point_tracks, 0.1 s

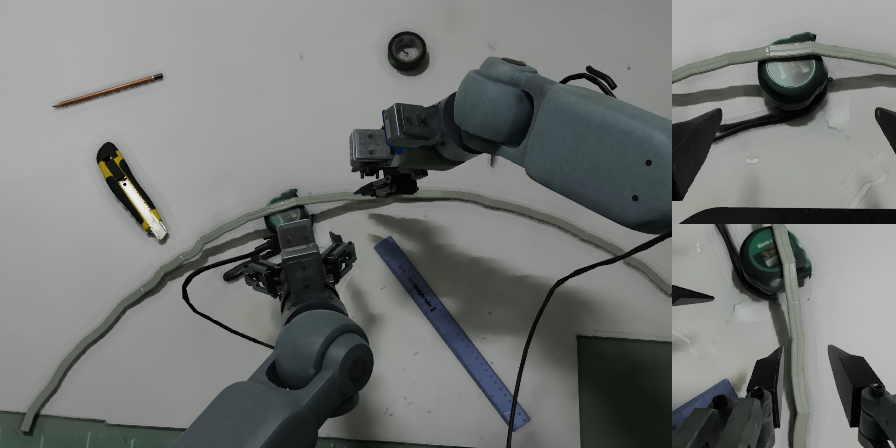R 30 -58 1174, -48 22 85, -9 -98 20, 31. L -55 24 1166, -15 -38 91, 97 -22 7, 96. Camera 1198, 0 -29 -96
0: (407.8, 154.9, 1.072)
1: (360.3, 199.0, 1.168)
2: (356.6, 162.3, 1.179)
10: (304.7, 281.7, 1.056)
11: (336.9, 232.5, 1.169)
12: (251.7, 251.5, 1.162)

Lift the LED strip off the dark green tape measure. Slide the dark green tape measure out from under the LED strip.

0: (405.8, 156.7, 1.078)
1: (358.7, 200.8, 1.175)
2: (355.0, 163.7, 1.185)
10: (303.3, 279.2, 1.062)
11: (336.2, 230.6, 1.175)
12: (251.2, 248.9, 1.167)
